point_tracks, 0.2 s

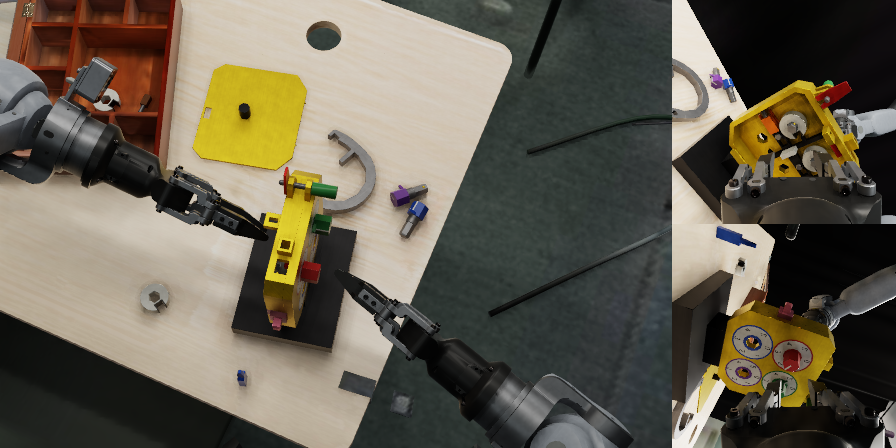R 11 57 924, -77 -61 18, -17 -8 -98, 31. L -85 7 955, 88 43 18, 11 18 -98, 45. Camera 1015, 0 -39 -92
0: (436.9, 351.4, 0.902)
1: (350.1, 278.9, 0.949)
2: (342.5, 277.8, 0.899)
10: (155.7, 181.2, 0.933)
11: (258.3, 236.0, 0.923)
12: (256.8, 225.0, 0.986)

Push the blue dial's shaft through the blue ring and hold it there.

0: (442.2, 351.4, 0.895)
1: (354.6, 280.7, 0.946)
2: (346.8, 277.1, 0.896)
10: (154.7, 168.1, 0.935)
11: (257.9, 223.0, 0.930)
12: (253.9, 211.6, 0.994)
